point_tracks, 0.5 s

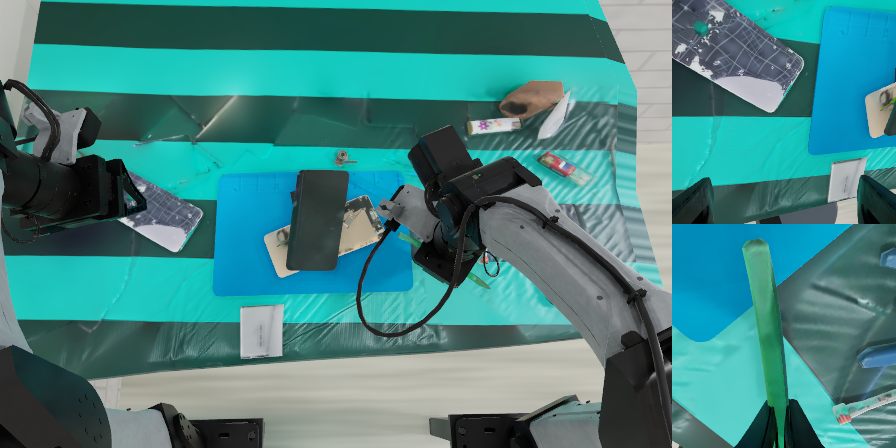R 150 46 777, 2 30 95, 57 -78 24, 7. L -272 -19 684, 27 16 95, 95 -19 -24, 70. Camera 814, 0 -31 -95
0: (462.2, 232.5, 0.663)
1: (439.7, 265.2, 0.774)
2: (450.2, 249.4, 0.781)
10: (34.5, 185.4, 0.570)
11: (143.9, 200.8, 0.673)
12: (80.2, 215.1, 0.695)

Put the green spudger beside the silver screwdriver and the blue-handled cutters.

0: (488.3, 239.6, 0.681)
1: (462.8, 268.2, 0.794)
2: (472.3, 258.7, 0.798)
10: (34.6, 185.4, 0.570)
11: (144.2, 200.8, 0.673)
12: (80.3, 215.2, 0.695)
